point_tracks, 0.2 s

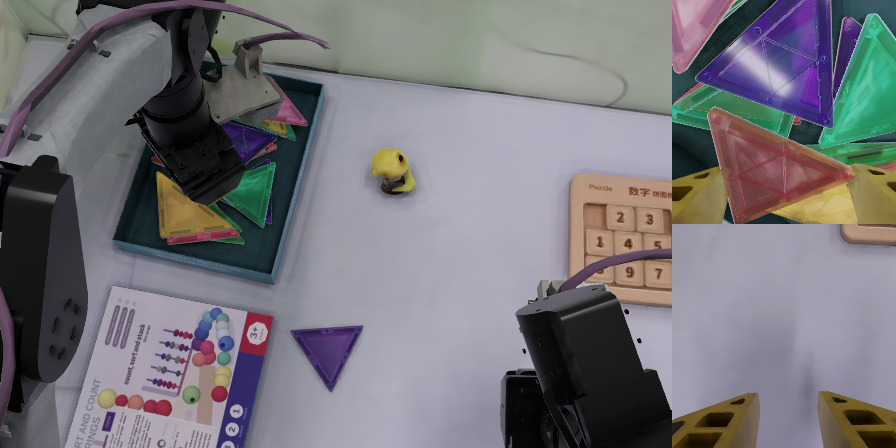R 172 143 684, 1 2 100, 100 2 -1, 30. L -144 -64 851, -1 36 93, 59 75 -29, 61. Camera 817, 0 -35 -94
0: (591.3, 434.7, 0.564)
1: (517.4, 399.7, 0.684)
2: (578.8, 401.0, 0.683)
10: (173.0, 101.6, 0.739)
11: (215.7, 190.2, 0.839)
12: (172.0, 131.6, 0.863)

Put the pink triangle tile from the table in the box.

0: (591.1, 434.6, 0.564)
1: (516.9, 399.8, 0.684)
2: (579.2, 401.1, 0.683)
10: (174.5, 103.5, 0.741)
11: (214.9, 189.1, 0.842)
12: (174.9, 135.8, 0.863)
